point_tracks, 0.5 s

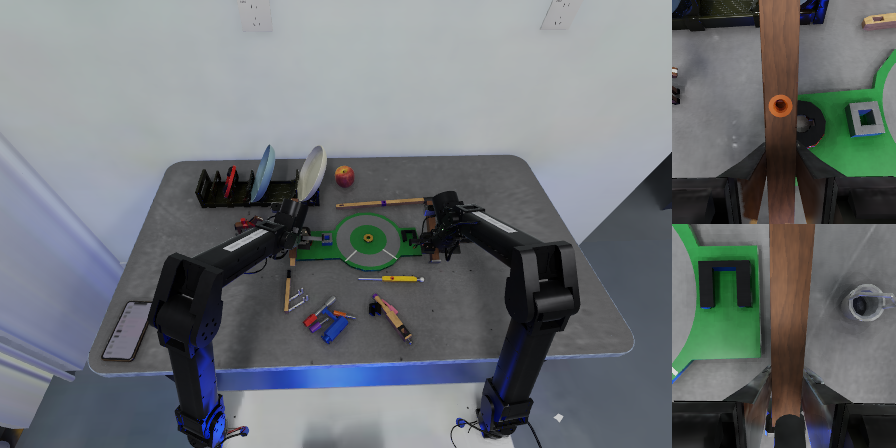R 282 75 954, 0 36 93, 100 -1 0, 20. L -120 40 939, -2 4 100, 100 3 2, 20. Camera 832, 1 -63 -78
0: (446.6, 236.4, 0.842)
1: (426.7, 250.0, 0.954)
2: (440.5, 249.9, 0.954)
10: (288.3, 238.3, 0.819)
11: (300.7, 238.3, 0.939)
12: (286.6, 237.8, 0.939)

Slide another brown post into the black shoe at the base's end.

0: (441.5, 249.7, 0.833)
1: (423.9, 244.1, 0.953)
2: (430.8, 244.1, 0.953)
10: (306.2, 244.2, 0.819)
11: (312.0, 225.2, 0.930)
12: (304.9, 225.3, 0.929)
